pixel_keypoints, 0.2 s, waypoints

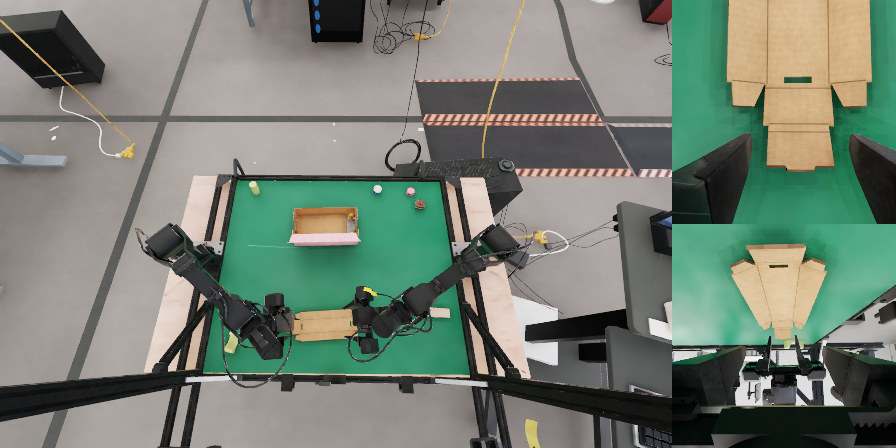R 35 301 893, -79 30 54, 5 90 -43, 78. L -161 332 939, 43 35 83, 6 91 -41, 54. Camera 1027, -1 -41 -91

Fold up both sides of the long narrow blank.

R540652510506625512509679526 L433643482458670472459629482
